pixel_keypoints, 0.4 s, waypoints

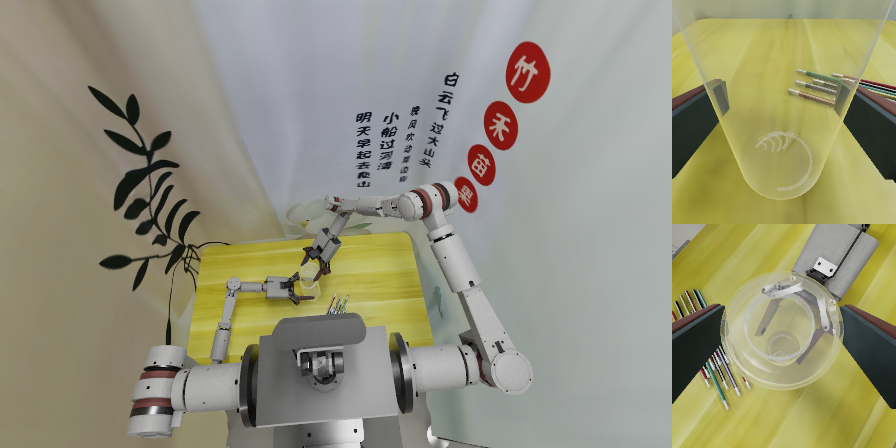R -100 180 1208, -44 73 51, -62 -67 41, 70. L -96 267 1337, 94 9 33, 10 86 -51, 70. Camera 1352, -1 -51 -86

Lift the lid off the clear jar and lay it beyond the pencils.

R489536498479576505472561491 L448595500478605508476588492
